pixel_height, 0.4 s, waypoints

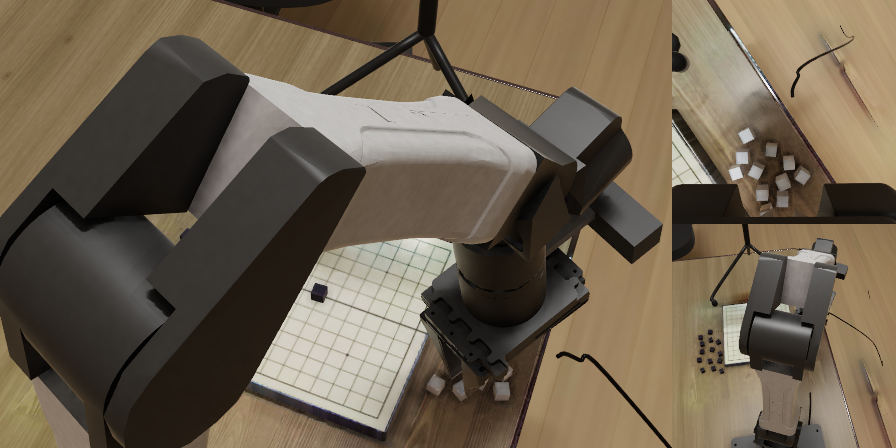R 95 663 360, 18 97 13, 59 0 -81, 16. Camera 697, 0 80 60, 100 0 0

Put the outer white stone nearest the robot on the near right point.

R466382021501500498501
